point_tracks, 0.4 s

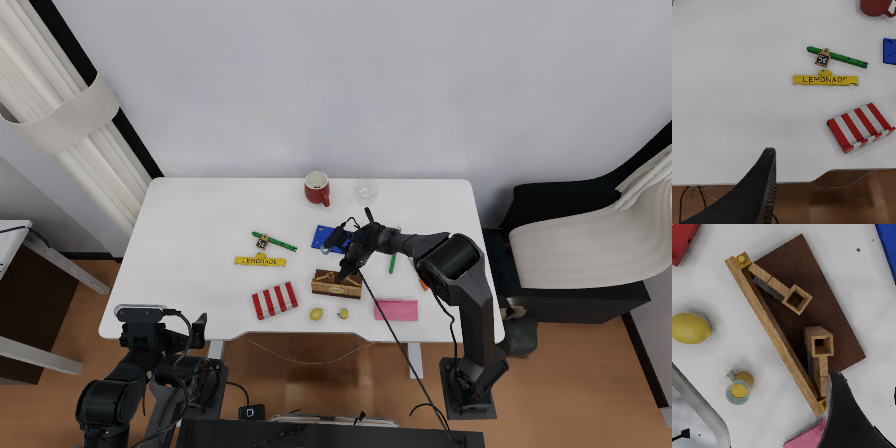R 41 117 1041, -16 41 90, 59 -69 42, 30. L -323 193 746, 5 -30 95, 100 0 -6, 100. Camera 1090, -1 -52 -85
0: (359.6, 250.9, 0.933)
1: (345.4, 271.8, 1.031)
2: (355.4, 258.8, 1.052)
10: (145.6, 357.0, 0.632)
11: (206.6, 319.2, 0.743)
12: (149.5, 318.4, 0.749)

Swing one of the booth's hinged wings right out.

0: (353.7, 255.5, 0.955)
1: (341.0, 276.2, 1.052)
2: (350.3, 263.2, 1.073)
